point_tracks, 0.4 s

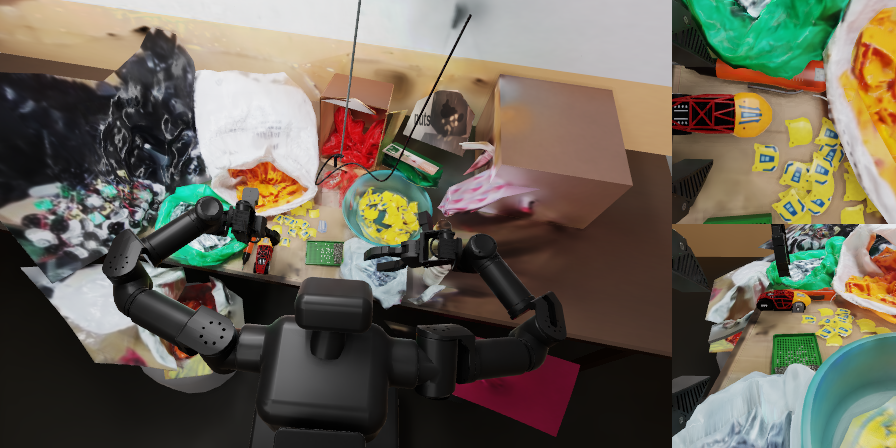R 111 122 1275, -82 22 53, 56 46 69, 79. L -258 62 1374, -1 38 93, 100 8 -2, 85. Camera 1336, 2 -50 -87
0: (405.3, 255.6, 1.212)
1: (362.8, 256.1, 1.241)
2: (378.5, 268.3, 1.309)
10: (254.4, 229.4, 1.263)
11: (275.9, 243.3, 1.373)
12: (245.4, 241.0, 1.375)

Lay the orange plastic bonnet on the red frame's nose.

0: (405.3, 255.6, 1.212)
1: (362.7, 256.0, 1.241)
2: (378.5, 268.3, 1.310)
10: (254.0, 230.2, 1.252)
11: (276.5, 244.2, 1.362)
12: (244.4, 241.5, 1.365)
